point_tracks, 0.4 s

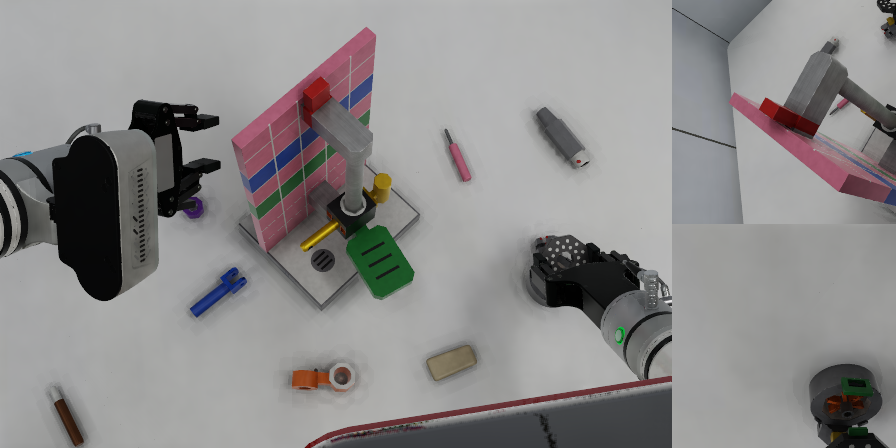R 230 37 797, -12 -32 94, -98 18 -6, 47. L -111 -65 662, 49 -28 83, -2 94 33, 30. Camera 831, 0 -36 -93
0: (623.7, 313.0, 0.684)
1: (601.3, 255.2, 0.799)
2: (535.8, 267.7, 0.794)
10: (93.6, 179.2, 0.563)
11: (202.3, 173.8, 0.670)
12: (200.0, 114.4, 0.653)

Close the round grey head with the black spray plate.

0: (620.8, 319.1, 0.692)
1: (578.1, 264.4, 0.805)
2: (555.3, 268.4, 0.803)
10: (93.7, 179.2, 0.562)
11: (202.2, 174.3, 0.670)
12: (199.9, 114.0, 0.653)
